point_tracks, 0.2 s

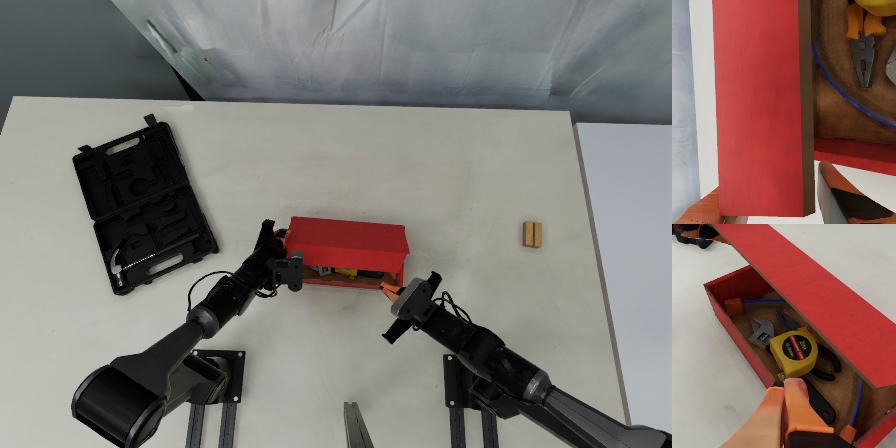R 106 138 799, -62 -32 72, 65 -72 23, 0. L -115 39 866, 34 -42 84, -7 88 47, 37. Camera 971, 0 -31 -95
0: (433.2, 319.3, 0.713)
1: (384.0, 294.1, 0.797)
2: (390.0, 286.7, 0.802)
10: (257.3, 269.1, 0.765)
11: (284.7, 252.3, 0.879)
12: (284.9, 230.2, 0.852)

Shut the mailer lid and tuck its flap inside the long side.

0: (427.4, 321.3, 0.713)
1: (376.3, 296.5, 0.791)
2: (382.0, 288.8, 0.796)
10: (257.3, 277.2, 0.774)
11: (285.1, 256.0, 0.885)
12: (286.1, 238.3, 0.859)
